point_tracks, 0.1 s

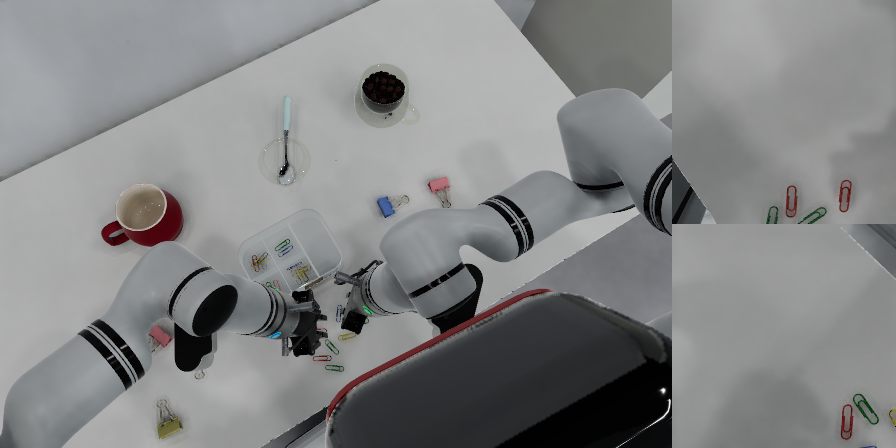R 22 121 758, -20 25 95, -31 90 -30, 17. L -25 151 745, 34 28 90, -5 -95 32, 18. Camera 806, 0 -32 -95
0: (371.7, 295.6, 0.644)
1: (354.4, 292.9, 0.763)
2: (346.8, 316.7, 0.752)
10: (283.0, 317.0, 0.637)
11: (318.4, 313.9, 0.751)
12: (319.3, 339.9, 0.739)

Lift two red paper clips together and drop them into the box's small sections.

0: (372.0, 296.5, 0.645)
1: (354.8, 293.5, 0.764)
2: (347.1, 317.7, 0.753)
10: (283.1, 318.3, 0.639)
11: (318.3, 314.9, 0.752)
12: (319.2, 341.2, 0.740)
